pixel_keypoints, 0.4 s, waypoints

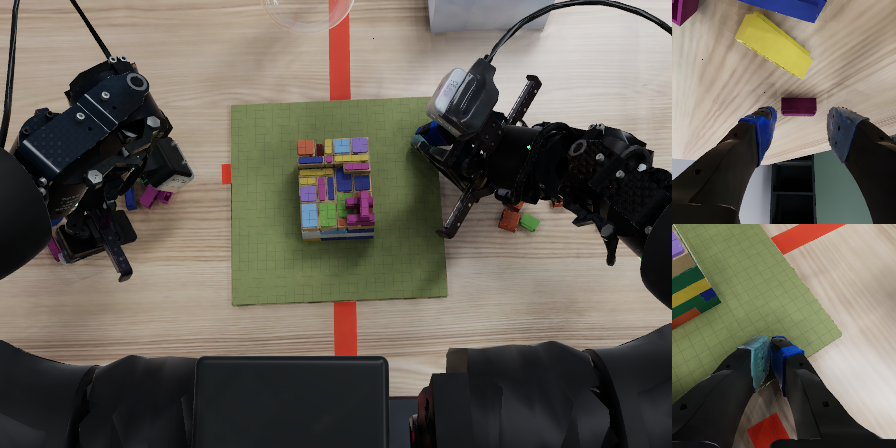R 78 -78 896, -67 -20 71, 51 -82 25, 0. L -245 13 868, -42 49 76, 49 83 -26, 33. Camera 849, -1 -29 -96

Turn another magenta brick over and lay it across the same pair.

R688404500 L183428435229547467202465468
